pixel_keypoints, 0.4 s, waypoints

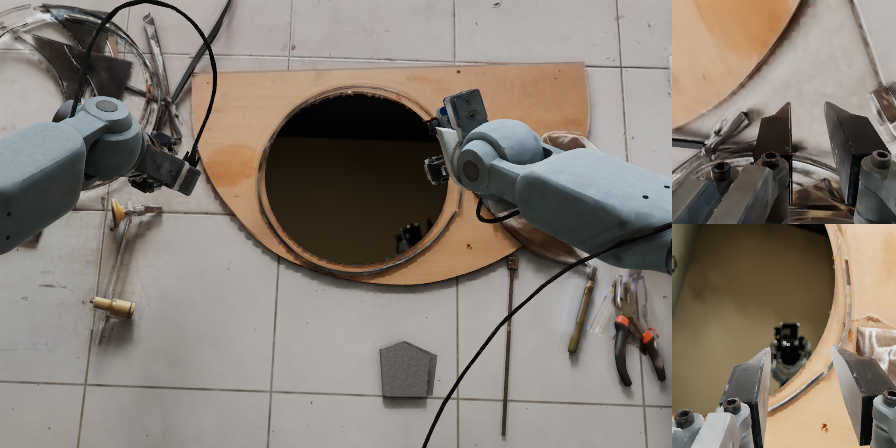R 165 -91 1223, -9 -5 99, 95 -31 7, 35. L -263 -85 1283, 10 7 99, -43 90 -2, 18. Camera 1331, 0 -28 -96

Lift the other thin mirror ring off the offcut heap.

R624409500587421500623403500 L284406500303437499302407501
